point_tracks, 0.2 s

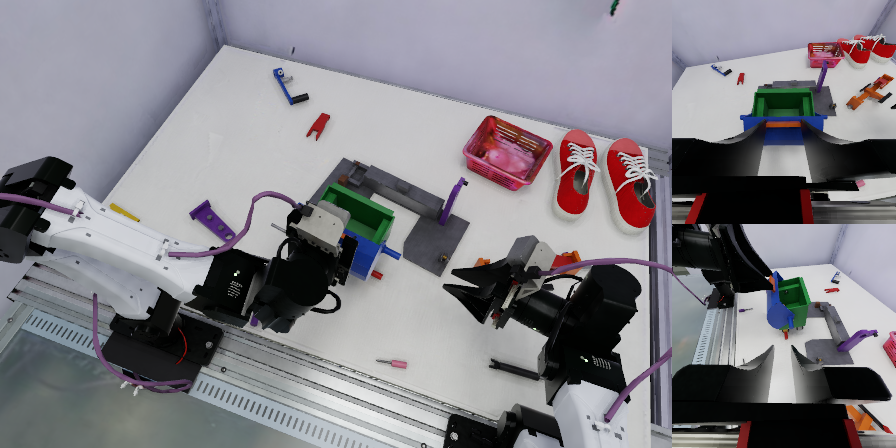R 183 85 688, -82 -43 37, 56 -71 43, 26. L 1 13 717, 47 -68 57, 88 44 -19, 54. Camera 800, 1 -53 -85
0: (533.2, 320.4, 0.644)
1: (448.8, 291.8, 0.678)
2: (462.5, 268.6, 0.698)
10: (298.1, 289.3, 0.649)
11: (357.4, 242.4, 0.710)
12: (316.7, 221.6, 0.724)

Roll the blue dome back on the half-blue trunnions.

0: (533.2, 320.5, 0.644)
1: (448.9, 291.7, 0.678)
2: (462.6, 268.6, 0.698)
10: (305.0, 280.0, 0.634)
11: (356.7, 236.7, 0.708)
12: (339.3, 227.1, 0.717)
